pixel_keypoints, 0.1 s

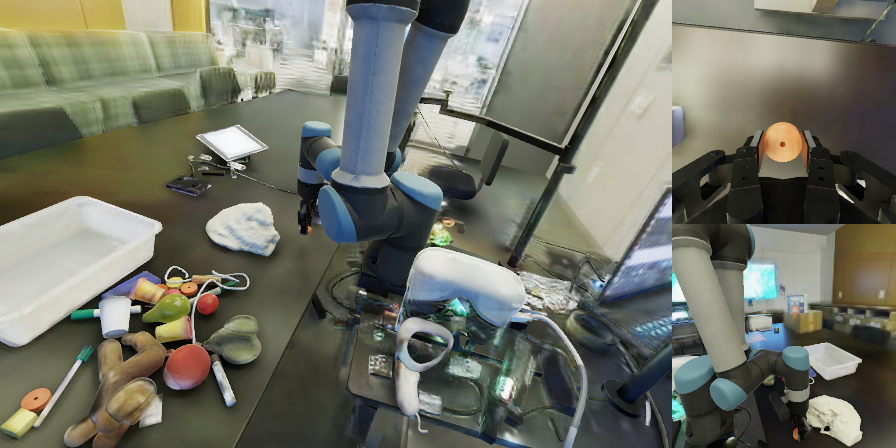R -90 4 974, -14 84 53, -20 50 -85, 33. Camera 592, 15 -84 -53

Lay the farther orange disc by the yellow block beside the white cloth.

R474451504471502490469507518
